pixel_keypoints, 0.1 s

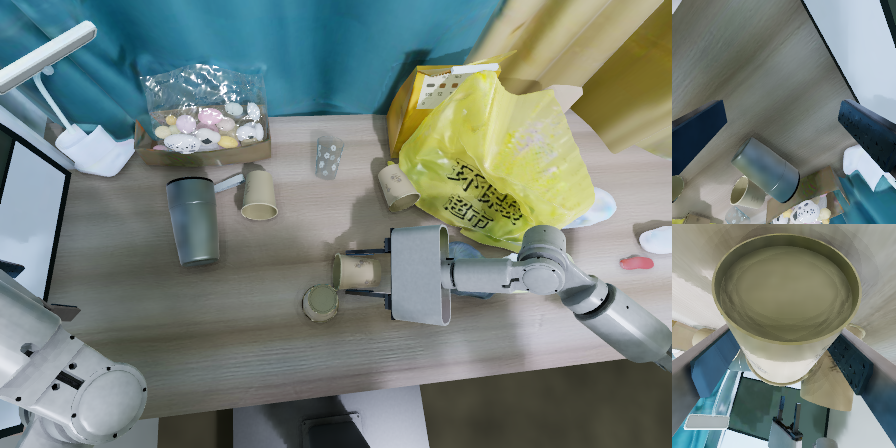R 34 94 679, -81 6 58, -1 99 -12, 66. L -411 94 484, -10 29 95, -82 -56 8, 94. Camera 704, 10 -31 -94

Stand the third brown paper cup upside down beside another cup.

R577575484518541486518604487 L135581496
